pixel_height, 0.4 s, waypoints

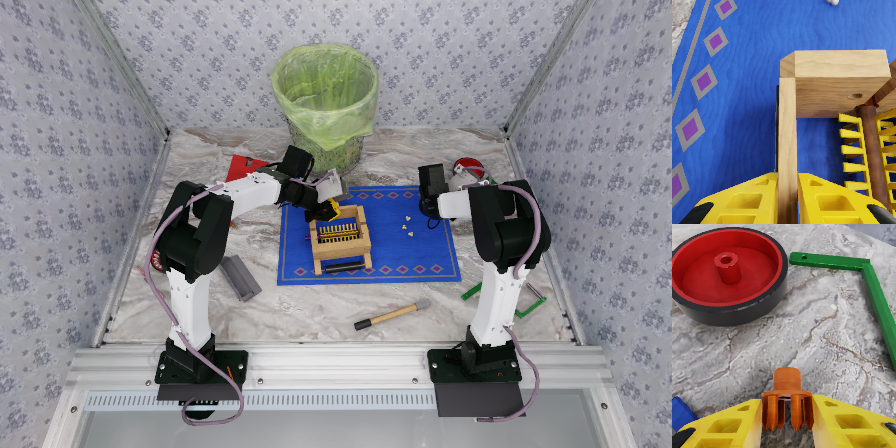R 344 825 564, 62 58 52, 65 -1 -76, 24. L -6 789 501, 70 70 9, 14 -1 -99, 8. Camera 853, -1 87 50, 100 1 0

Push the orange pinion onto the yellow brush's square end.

R453195061501464500476 L336210065500500500492
